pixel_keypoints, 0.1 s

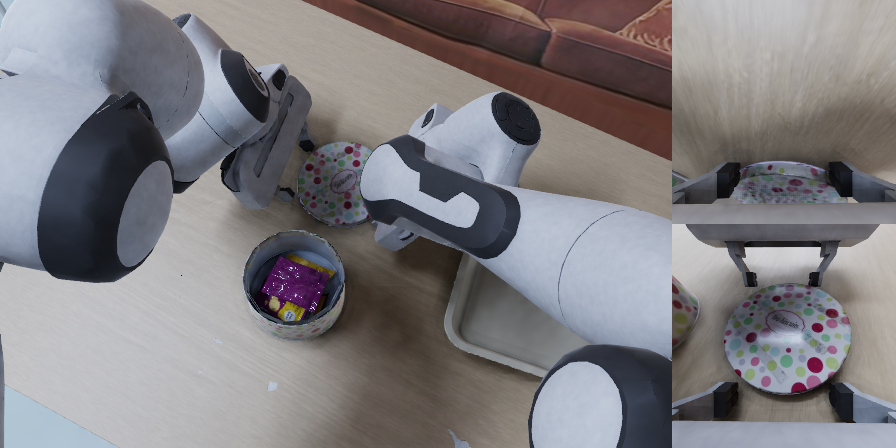R 78 -43 967, -43 26 87, 31 -86 41, 78. L -59 -83 984, 51 52 69, 31 -85 42, 78. Camera 873, 0 -43 -90

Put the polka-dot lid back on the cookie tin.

R598415500544500500564413502 L415342500471378501450455504
